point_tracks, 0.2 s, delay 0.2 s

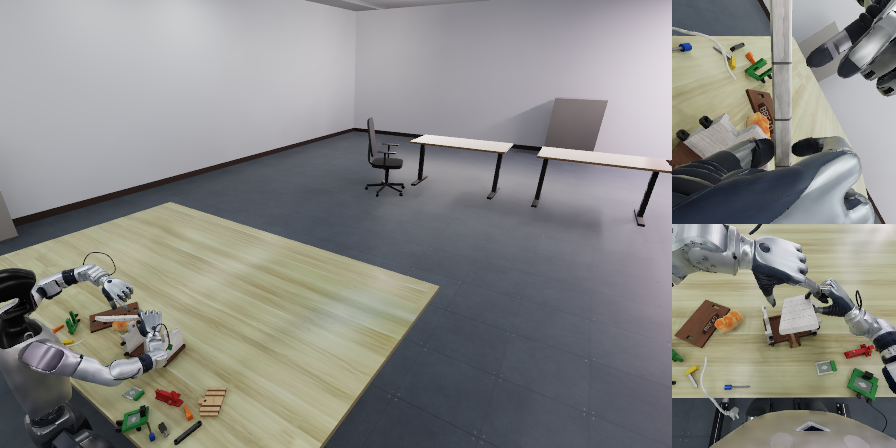R -751 359 1379, -85 2 52, 8 -98 17, 11, tips -6 82 131, -3 107 130, -11 81 86, -26 81 86, -39 85 77. L -799 314 1361, 19 93 30, 85 0 -53, 80, tips -7 50 137, -8 151 129, 12 82 88, 27 82 88, 40 86 79. Camera 1109, 0 -91 -41
0: (157.5, 322.3, 1.317)
1: (137.9, 322.6, 1.377)
2: (139.3, 314.2, 1.382)
3: (-0.006, 0.082, 0.131)
4: (-0.003, 0.107, 0.130)
5: (-0.011, 0.081, 0.086)
6: (-0.026, 0.081, 0.086)
7: (-0.039, 0.085, 0.077)
10: (110.9, 279.3, 1.324)
11: (130.5, 309.2, 1.334)
12: (116.2, 306.1, 1.387)
13: (-0.007, 0.050, 0.137)
14: (-0.008, 0.151, 0.129)
15: (0.012, 0.082, 0.088)
16: (0.027, 0.082, 0.088)
17: (0.040, 0.086, 0.079)

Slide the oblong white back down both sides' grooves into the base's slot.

0: (157.5, 322.3, 1.317)
1: (138.2, 321.1, 1.377)
2: (139.1, 315.7, 1.381)
10: (109.9, 277.1, 1.322)
11: (129.4, 307.3, 1.329)
12: (114.6, 304.3, 1.384)
